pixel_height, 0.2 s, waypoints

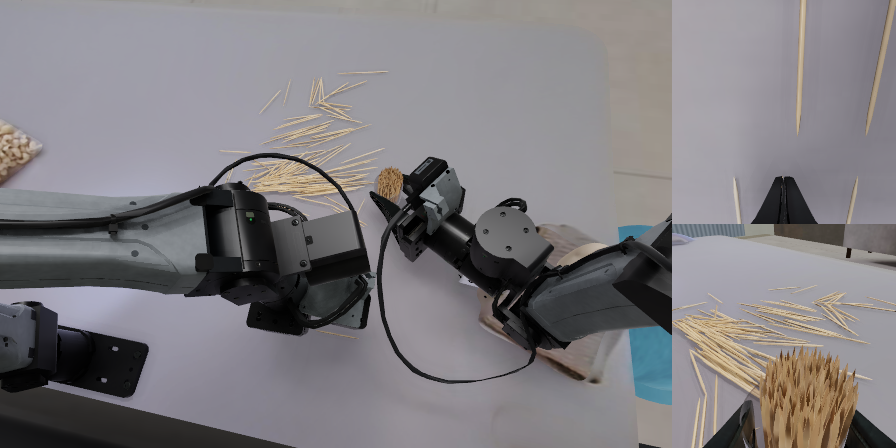R 23 512 248, -69 14 71, 72 0 70, 38. L -102 537 103, 2 100 1, -18 1 -98, 1. Camera 550, -9 93 36, 100 10 0

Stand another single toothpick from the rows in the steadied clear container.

R390190037499500500493 L307283063506494468499
